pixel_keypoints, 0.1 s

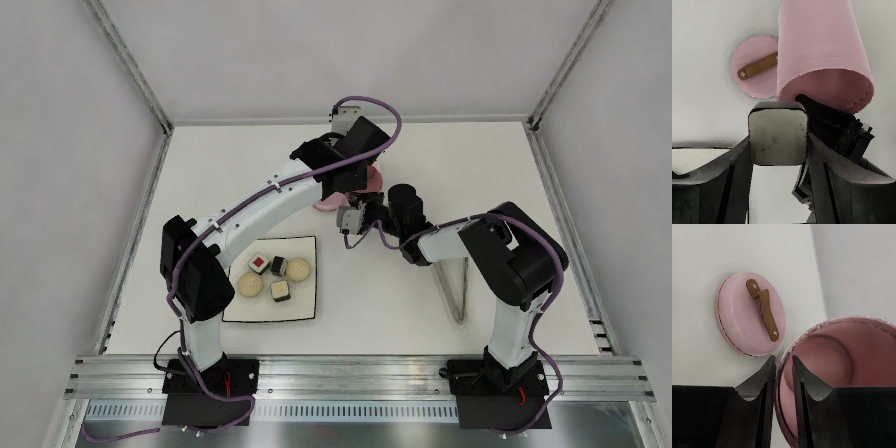R 38 -64 905, -79 -36 50, 13 -89 -43, 11. L 14 -102 793, 0 -28 96, 100 -1 0, 39. Camera 846, -3 -50 -87

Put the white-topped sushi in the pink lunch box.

R556481494511462484513451488 L514444510519426507501427507
